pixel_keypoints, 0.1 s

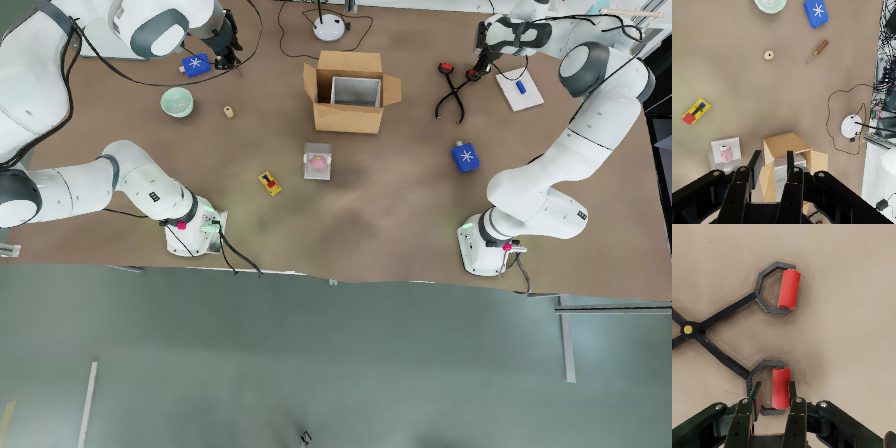R 571 -623 1385, -18 23 96, 18 -95 26, 32. L -257 -439 877, 10 -8 99, 10 -99 -9, 31. Camera 1201, 1 -26 -97

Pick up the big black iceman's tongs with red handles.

R654246512636285510637266512 L381214500402234500401260500
